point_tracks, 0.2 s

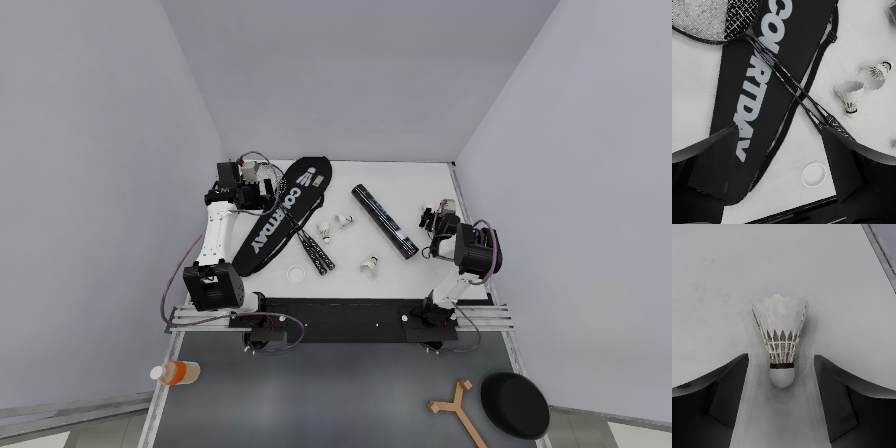R 414 -27 1102, 10 -64 76, 99 11 -4, 64. L -262 -76 917, 24 -18 95, 97 0 -25, 86. Camera 965, 2 -51 -86
0: (436.1, 236.5, 1.010)
1: (420.9, 216.7, 1.103)
2: (440.4, 218.9, 1.100)
10: (244.6, 207.2, 0.803)
11: (277.2, 202.9, 0.904)
12: (251.0, 203.6, 0.930)

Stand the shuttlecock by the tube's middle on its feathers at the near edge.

0: (434.8, 235.7, 1.029)
1: (420.0, 216.1, 1.120)
2: (439.2, 218.0, 1.117)
